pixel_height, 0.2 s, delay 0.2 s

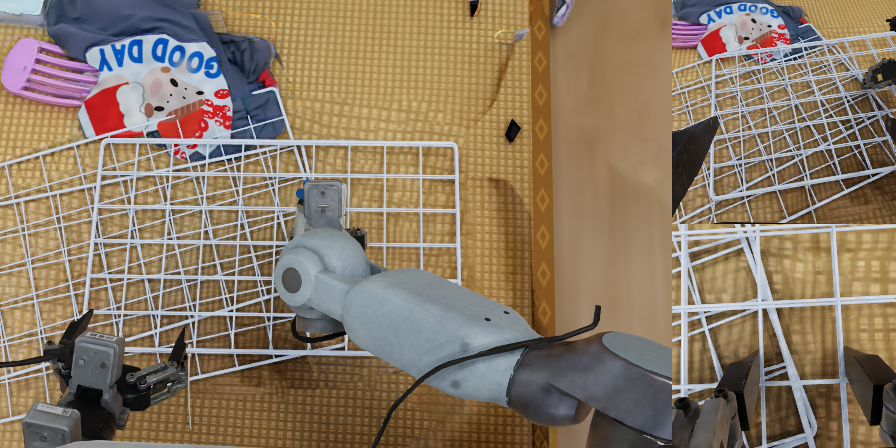R -8 1181 373, 2 90 43, 100 -2 0, 53. L -213 968 209, 15 59 80, 98 0 -19, 101. Camera 1203, 0 95 31, 100 0 0

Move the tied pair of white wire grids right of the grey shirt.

R322222053502500502459
